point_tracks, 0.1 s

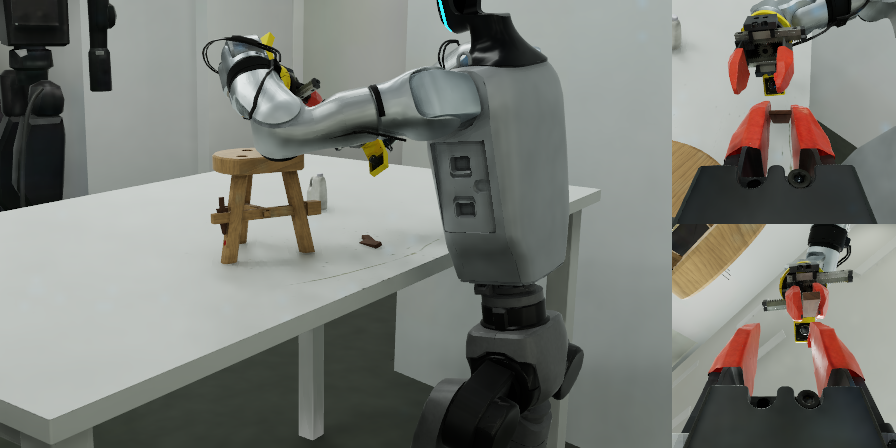R -14 -159 1396, -56 1 -83, 72 -48 -50, 32. L -32 -180 1342, 59 13 80, 77 -39 -50, 12. Camera 352, 1 -97 -23
0: (368.0, 127.9, 1.495)
1: (315.4, 131.0, 1.409)
2: (339.2, 113.3, 1.383)
10: (262.4, 83.6, 1.246)
11: (322.7, 99.3, 1.334)
12: (306.4, 109.2, 1.350)

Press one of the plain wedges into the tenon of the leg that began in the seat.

0: (368.0, 126.5, 1.495)
1: (315.3, 129.4, 1.409)
2: (340.0, 111.7, 1.382)
10: (245.4, 86.4, 1.257)
11: (303.5, 100.7, 1.348)
12: (293.9, 107.5, 1.358)
